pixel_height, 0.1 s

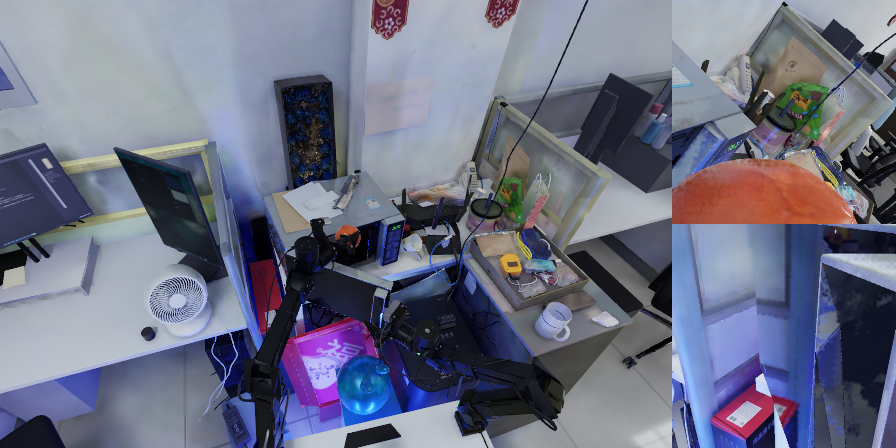R 110 970 603, -78 1 62, 62 1 78, 64. L 41 795 765, 66 4 75, 61 -61 -51, 69. Camera 1167, 0 70 72, 100 0 0

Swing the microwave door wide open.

R363325196501518499499 L354241375489512488459
